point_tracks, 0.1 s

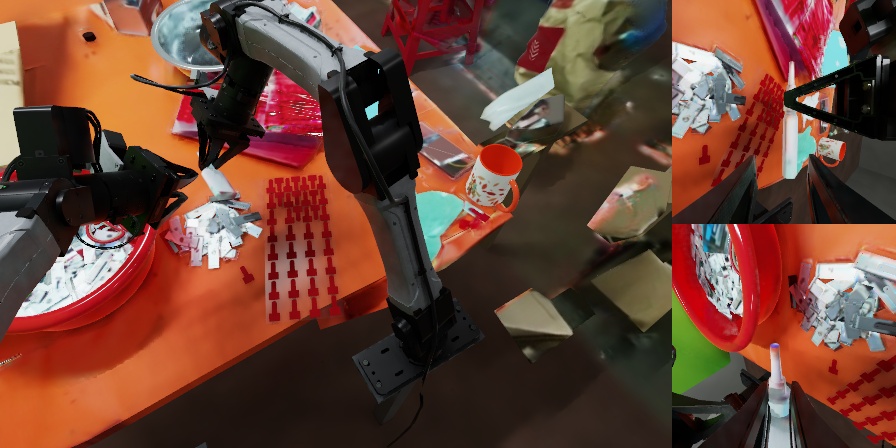R -203 -99 686, -50 75 43, 68 3 73, 17. L -222 -56 622, 40 -19 90, 52 -76 -39, 38. Camera 706, 1 -54 -84
0: (239.1, 95.5, 0.634)
1: (198.2, 160.1, 0.673)
2: (218.9, 163.3, 0.699)
10: (110.7, 196.1, 0.514)
11: (190.5, 169.0, 0.611)
12: (175.3, 201.3, 0.634)

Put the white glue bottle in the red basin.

0: (236.8, 92.5, 0.631)
1: (198.2, 156.8, 0.674)
2: (209.6, 159.0, 0.689)
10: (112.4, 194.2, 0.507)
11: (196.0, 168.4, 0.601)
12: (179.7, 200.6, 0.625)
